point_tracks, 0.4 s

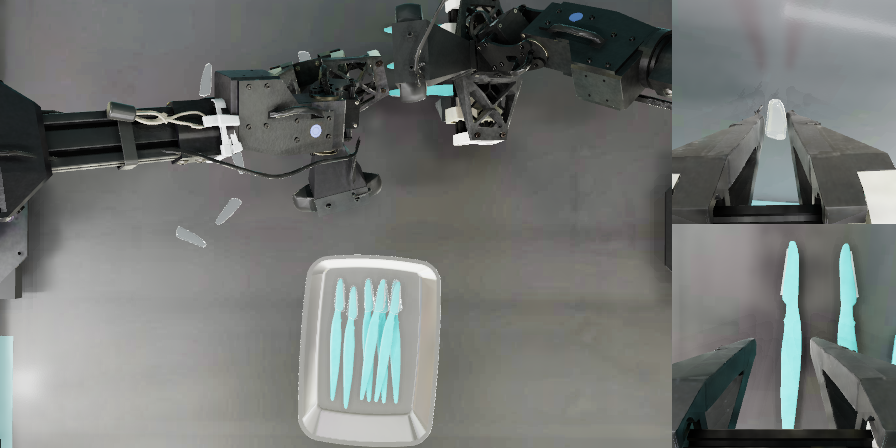R 121 -156 827, -33 4 94, -5 -100 2, 27. L -32 -174 843, -10 -38 92, -97 26 0, 12. Camera 870, -2 -1 -100
0: (499.2, 60.6, 0.714)
1: (443.5, 107.4, 0.826)
2: (441.2, 66.5, 0.827)
10: (316.0, 96.3, 0.733)
11: (295.1, 77.4, 0.844)
12: (321.9, 70.3, 0.843)

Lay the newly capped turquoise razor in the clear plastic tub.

0: (498.8, 60.5, 0.714)
1: (443.1, 107.7, 0.826)
2: (440.7, 65.9, 0.827)
10: (315.9, 95.5, 0.726)
11: (302.0, 74.5, 0.836)
12: (318.8, 70.2, 0.836)
